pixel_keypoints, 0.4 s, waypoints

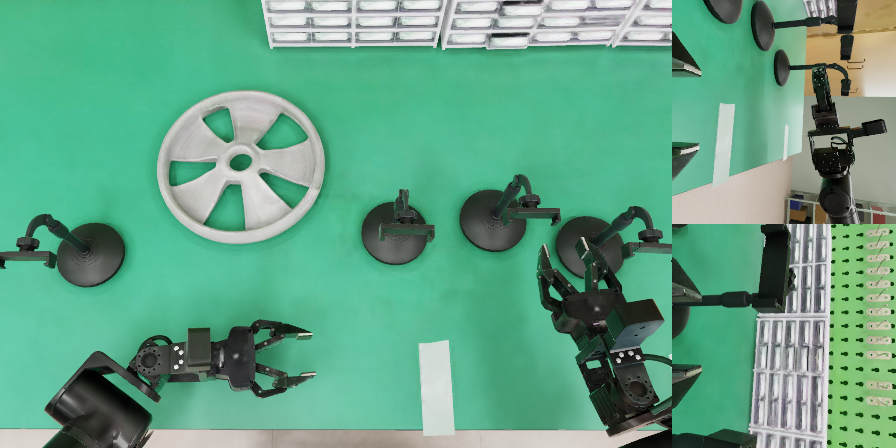R 329 39 846, -16 -85 51, 99 -16 5, 49. L -43 191 850, 98 -2 19, 9 93 -36, 49. Camera 947, -1 -36 -93

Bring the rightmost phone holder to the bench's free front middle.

R808677493760558497811558493 L388703500473734499469657501
